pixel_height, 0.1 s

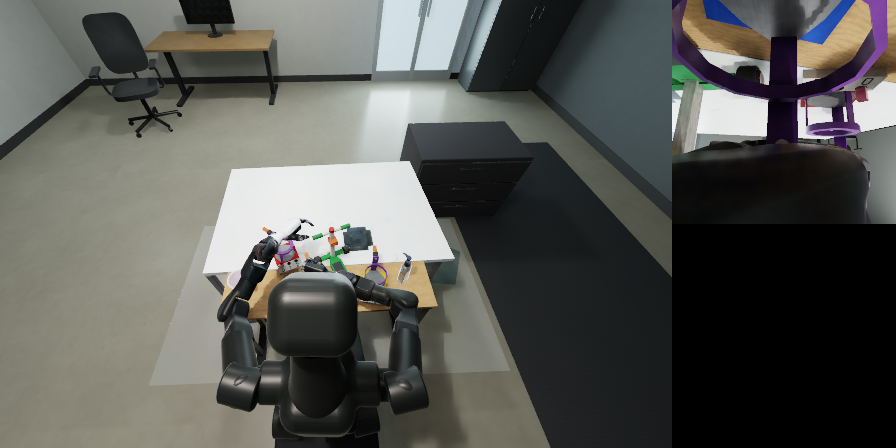R -121 1027 611, -26 59 77, -94 1 -33, 20, tips -54 94 165, -58 134 178, -50 91 113, -69 94 108, -86 95 101. L -113 888 674, 69 71 10, 31 -42 85, 43, tips -5 114 152, -4 178 160, 16 107 102, 27 112 103, 43 113 105. Camera 1141, 0 78 63, 100 0 0

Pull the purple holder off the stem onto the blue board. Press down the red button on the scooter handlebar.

R309263111500499500535t500500500i499504501 L309233255503491480506t500500500i500500500
